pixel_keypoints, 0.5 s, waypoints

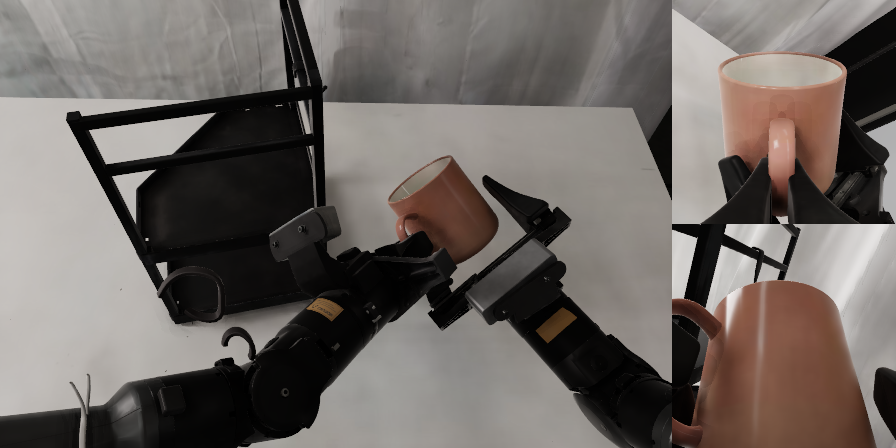R 121 -5 569, -57 -71 43, 77 -63 -2, 99. L 77 22 536, 59 -46 66, 60 -29 -75, 10. Camera 707, 0 -59 -81

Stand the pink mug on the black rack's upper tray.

R746705440607621465703506469 L477665450557537463542543450
